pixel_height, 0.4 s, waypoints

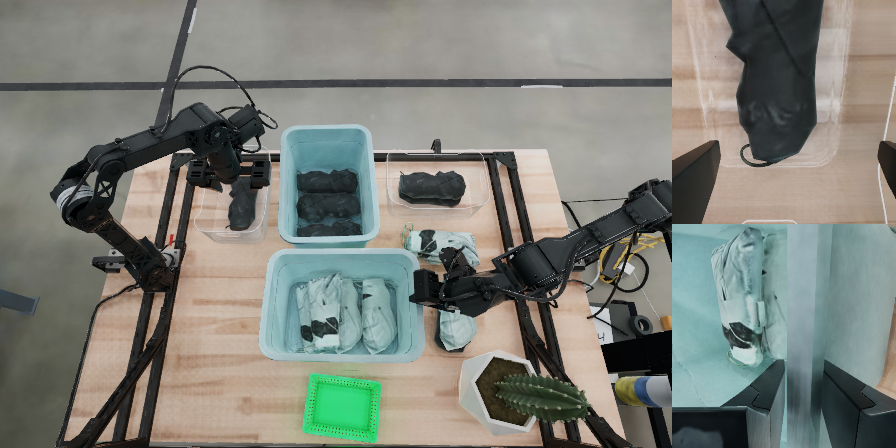R 155 760 173, -68 73 3, 73 68 -2, 16. L -255 801 458, 0 100 -2, 100 0 -1, 80. Camera 934, -1 91 41, 100 1 0

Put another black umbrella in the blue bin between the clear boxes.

R417300174500500500484 L235187100500501502501
